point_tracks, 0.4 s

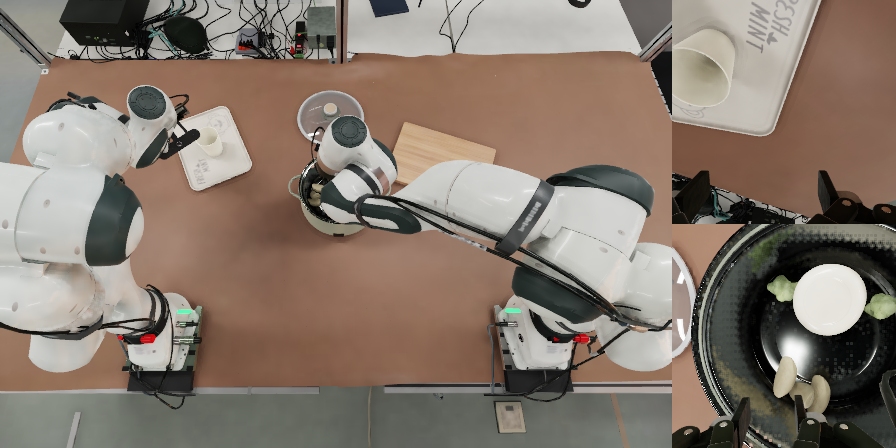R -33 -141 994, -16 11 98, 24 97 -7, 41. L -514 -296 1019, -36 -12 92, -76 61 -22, 89. Camera 1037, -1 -35 -94
0: (330.6, 164.9, 0.876)
1: (322.4, 166.3, 0.996)
2: (327.2, 186.1, 0.992)
10: (161.5, 119.4, 0.909)
11: (150.1, 136.0, 1.007)
12: (181.7, 116.3, 1.031)

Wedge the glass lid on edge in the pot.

0: (333.5, 135.8, 0.846)
1: (323.5, 137.8, 0.964)
2: (334.4, 155.9, 0.967)
10: (161.7, 119.6, 0.909)
11: (150.2, 136.0, 1.008)
12: (181.7, 116.4, 1.032)
